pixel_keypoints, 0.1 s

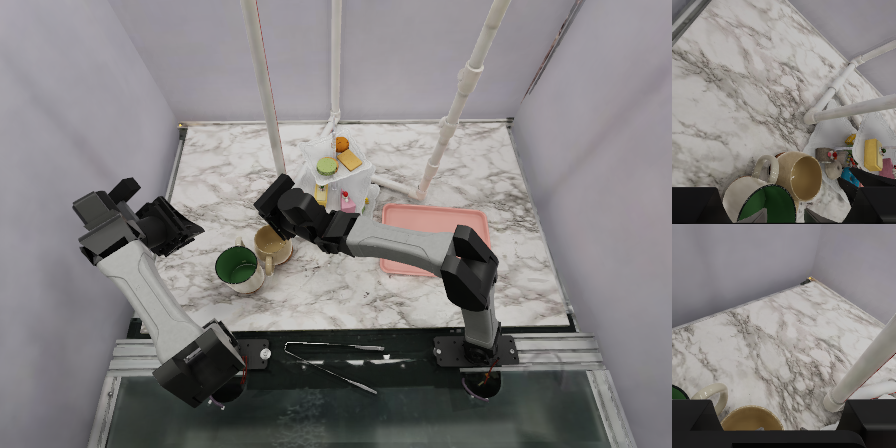R -141 -13 911, -67 -28 69, 61 -74 28, 31. L -308 24 809, 22 -26 94, 77 -55 -33, 32. Camera 961, 0 -49 -87

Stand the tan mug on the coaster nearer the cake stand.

R483530483449516495462498493 L324544500369506499352527501
